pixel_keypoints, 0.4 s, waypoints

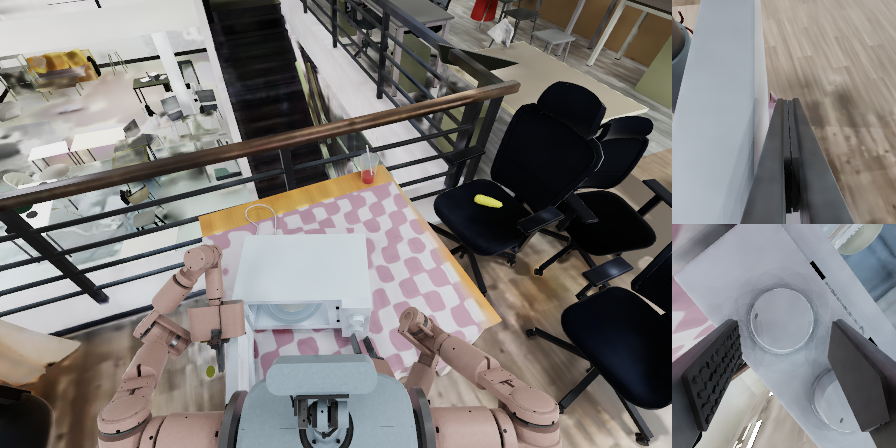R 81 391 1121, -28 -55 78, -79 -34 -52, 52. L -329 409 957, 7 100 3, -99 8 -13, 0. Camera 1224, -2 -64 -76

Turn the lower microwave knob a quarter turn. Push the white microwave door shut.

R535714507532672510513666507
